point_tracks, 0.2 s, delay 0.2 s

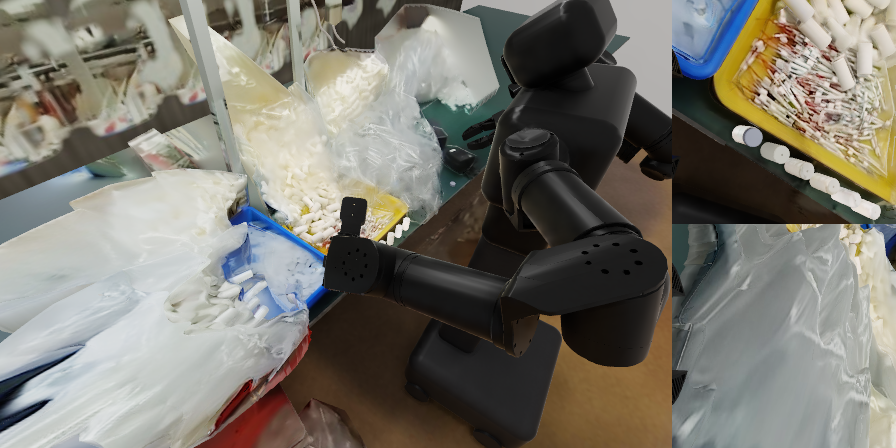R 438 -274 1145, -87 38 30, -8 -73 68, 45. L 38 102 804, 11 17 98, 98 14 -14, 48. Camera 765, 0 -69 -72
0: (504.8, 124.3, 1.108)
1: (471.3, 146.9, 1.123)
2: (464.6, 135.8, 1.167)
10: (348.2, 264.8, 0.686)
11: (366.7, 270.0, 0.799)
12: (337.8, 265.3, 0.808)

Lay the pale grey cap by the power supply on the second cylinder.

0: (500.0, 143.9, 1.103)
1: (469.8, 171.0, 1.129)
2: (463.0, 161.9, 1.163)
10: (348.1, 264.6, 0.686)
11: (367.1, 269.8, 0.799)
12: (337.6, 265.0, 0.809)
